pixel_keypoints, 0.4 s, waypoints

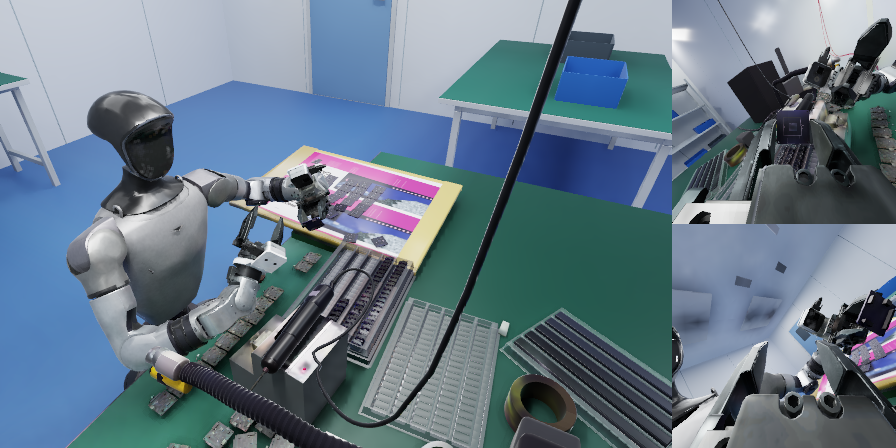R -135 -15 825, 25 -90 35, 73 41 55, 54. L -49 -8 862, -2 52 -86, -90 37 24, 36. Camera 729, 0 -82 -57

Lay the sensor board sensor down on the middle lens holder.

R413574499416476497448501502 L456432496434465487447441483
